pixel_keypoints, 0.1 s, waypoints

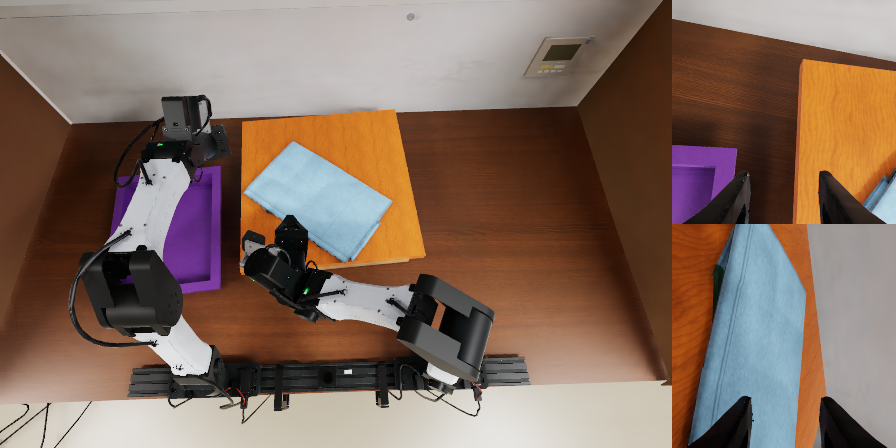R -103 2 816, -11 -69 71, 15 -72 -68, 34. L -280 -195 859, -1 -33 94, 98 -21 -6, 35. Camera 918, -1 -42 -91

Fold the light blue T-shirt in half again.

R451557428450502436456473426 L364386501393372500369381501
